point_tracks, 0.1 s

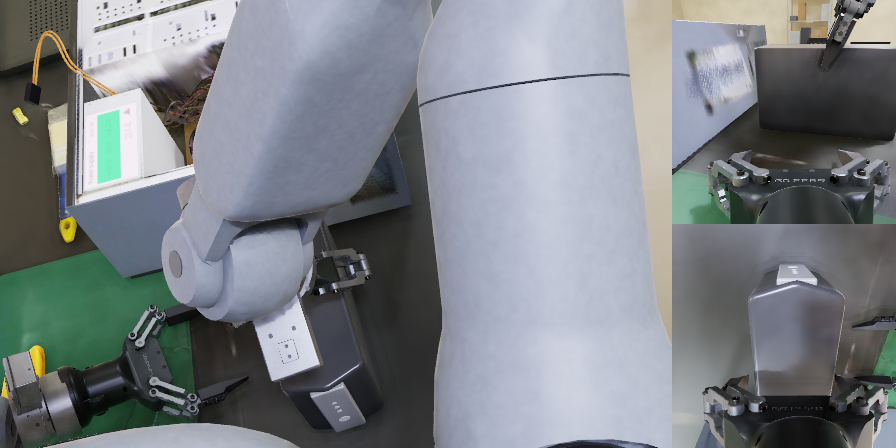R -31 76 874, 11 19 97, -94 33 5, 101. L -120 133 969, 90 -30 32, 43 72 -55, 102. Camera 865, -21 -50 -84
0: (286.5, 282.5, 0.757)
1: (361.2, 278.2, 0.871)
2: (251.7, 315.6, 0.877)
10: (130.3, 376.6, 0.931)
11: (251.7, 382.9, 0.936)
12: (213.4, 299.1, 1.002)

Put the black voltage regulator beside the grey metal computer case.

0: (291.0, 289.6, 0.772)
1: (363.0, 286.3, 0.886)
2: (258.0, 321.2, 0.892)
10: (130.4, 376.8, 0.931)
11: (251.9, 383.0, 0.936)
12: (213.4, 299.2, 1.002)
